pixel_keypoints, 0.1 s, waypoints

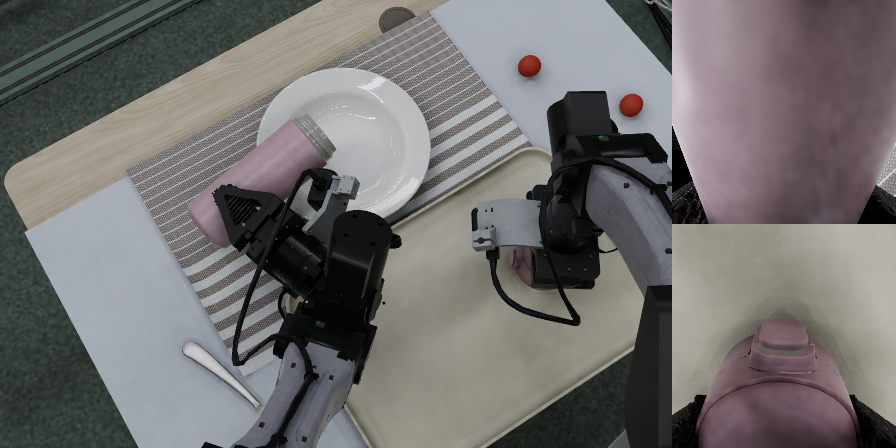R 243 37 975, 1 36 93, 4 -93 36, 65. L -108 -19 933, -70 -56 45, 30 34 89, 65. Camera 956, 0 -36 -93

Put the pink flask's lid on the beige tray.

R736492500711576507708523493 L476569500410485481394464520
